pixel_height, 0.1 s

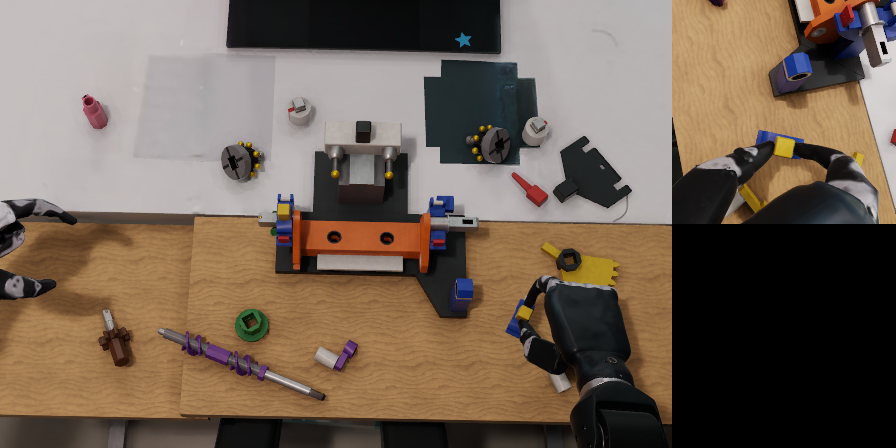R 214 1033 274, -43 86 27, 25 -17 95, 13, tips 10 95 161, 10 135 175, -5 101 117, -19 108 113, -38 117 111. L -296 934 310, 81 57 -14, 26 -13 96, 59, tips 9 93 160, 11 171 162, 26 112 111, 34 109 111, 57 108 108. Camera 1117, 0 94 35, 100 0 0

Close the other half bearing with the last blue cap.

R521255122500472495487m500500500 L054255183500500500505t500501500i500500500m500500500
